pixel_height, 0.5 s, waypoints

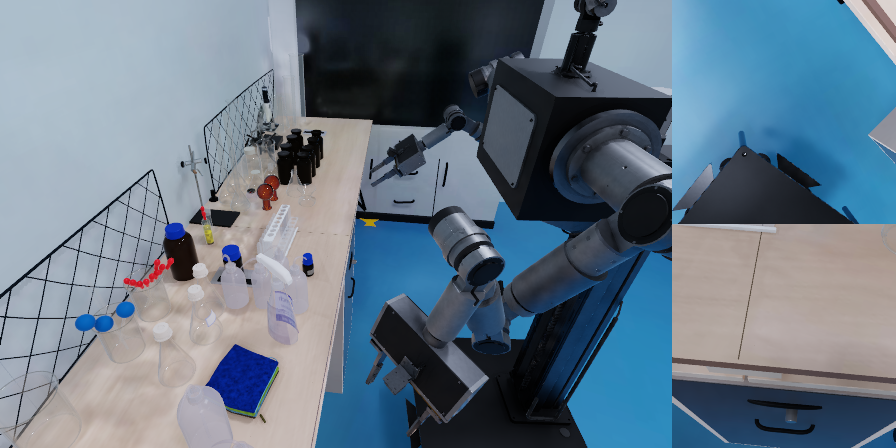R 129 594 1149, -79 62 3, 4 0 100, 92. L 90 593 351, -27 96 2, -60 -18 78, 92. Base. Camera 806, 0 56 83, 100 0 0

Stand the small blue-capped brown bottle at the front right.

R375176212 L391403213 B525504507
